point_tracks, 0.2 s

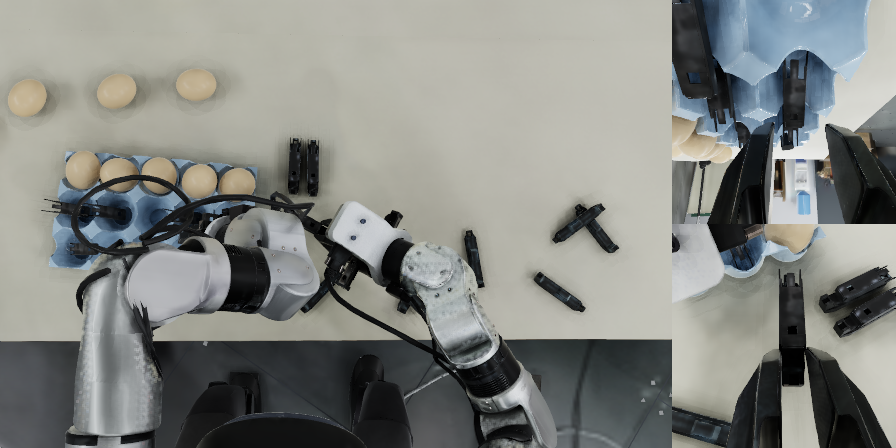R -12 11 827, -73 -28 62, 48 -86 18, 14. L -176 38 800, -64 11 76, -3 99 -17, 29. Camera 864, 6 -17 -98
0: (404.8, 264.9, 0.753)
1: (319.0, 245.1, 0.824)
2: (332.5, 221.2, 0.831)
10: (240.5, 248.4, 0.709)
11: (183.8, 277.9, 0.796)
12: (186.7, 236.0, 0.805)

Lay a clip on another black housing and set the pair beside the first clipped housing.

0: (401.5, 272.1, 0.747)
1: (327.6, 235.8, 0.827)
2: (338.3, 223.5, 0.831)
10: (238.7, 242.4, 0.713)
11: (182.8, 271.9, 0.799)
12: (184.4, 237.1, 0.807)
